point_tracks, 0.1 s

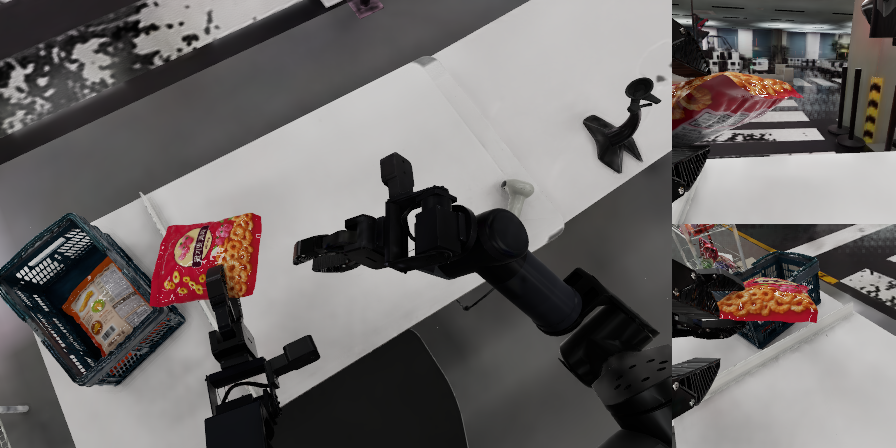R -45 60 774, -74 25 63, 67 33 66, 35. L -205 98 835, -31 -77 56, 12 55 83, 60. Camera 1068, 0 -32 -95
0: (364.9, 244.2, 0.699)
1: (297.1, 255.2, 0.756)
2: (320.6, 264.4, 0.793)
10: (234.4, 339.0, 0.768)
11: (229.0, 288.1, 0.868)
12: (214.7, 267.9, 0.802)

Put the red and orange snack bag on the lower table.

0: (361.3, 242.8, 0.699)
1: (294.7, 255.9, 0.757)
2: (316.2, 264.8, 0.790)
10: (239.2, 339.4, 0.769)
11: (233.0, 287.5, 0.867)
12: (220.9, 268.6, 0.804)
